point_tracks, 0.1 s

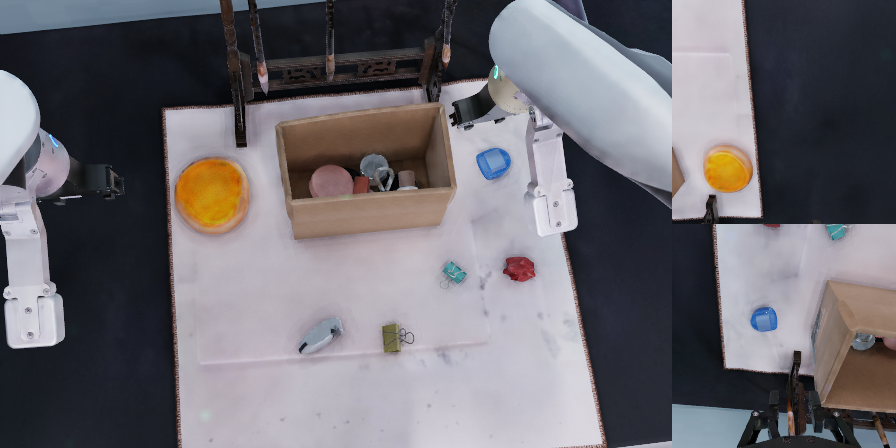R 165 -120 931, -6 10 99, -97 24 -8, 29. L -263 -33 867, -1 13 99, -100 9 -3, 44. Camera 999, 0 -35 -94
0: (513.1, 88.8, 0.811)
1: (505.0, 111.7, 0.933)
2: (463.3, 121.6, 0.929)
10: (43.6, 169.6, 0.748)
11: (51.2, 194.8, 0.866)
12: (113.1, 189.1, 0.868)

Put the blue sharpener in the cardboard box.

0: (538.8, 91.6, 0.834)
1: (527.1, 113.0, 0.956)
2: (486.1, 123.9, 0.951)
10: (43.5, 169.5, 0.748)
11: (51.2, 194.8, 0.866)
12: (112.8, 189.1, 0.868)
